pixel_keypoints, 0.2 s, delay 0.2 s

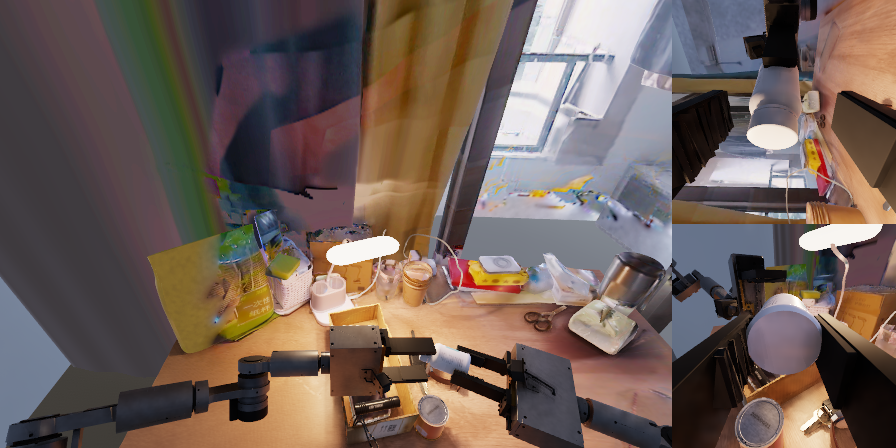R 216 244 550, -91 -24 34, 41 -52 75, 39. L 152 239 561, 100 -1 2, 0 83 56, 72. Base. Camera 688, 0 -82 -57

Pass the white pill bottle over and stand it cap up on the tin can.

R703754500623730506626693493 L525705501588724501597678501 B500500500
